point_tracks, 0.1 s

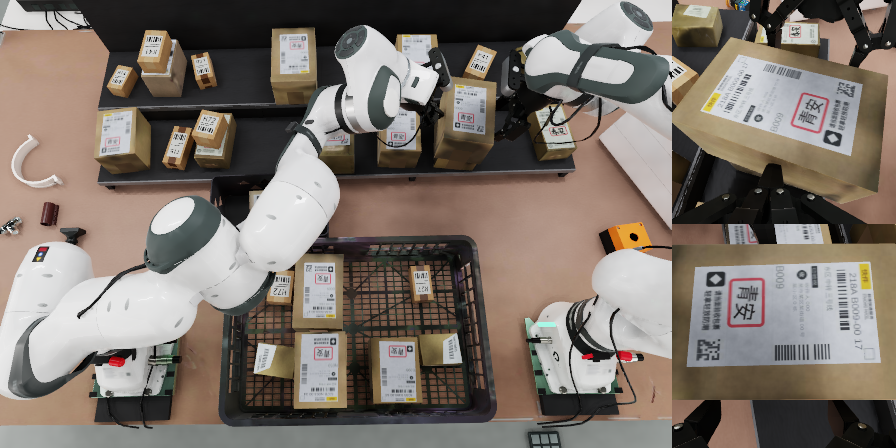R 385 -244 974, -32 28 91, 17 -92 35, 89. L 246 -264 967, 63 16 76, 17 92 -34, 0. Camera 1040, -1 -34 -94
0: (531.7, 95.3, 0.865)
1: (493.4, 142.6, 0.955)
2: (495.0, 105.2, 0.993)
10: (413.5, 94.3, 0.877)
11: (438.9, 118.0, 0.964)
12: (436.7, 111.2, 0.971)

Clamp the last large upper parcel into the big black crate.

0: (528.7, 80.0, 0.828)
1: (486.9, 129.8, 0.916)
2: (488.7, 91.4, 0.954)
10: (427.1, 87.7, 0.841)
11: (453.6, 113.6, 0.925)
12: (451.3, 106.6, 0.932)
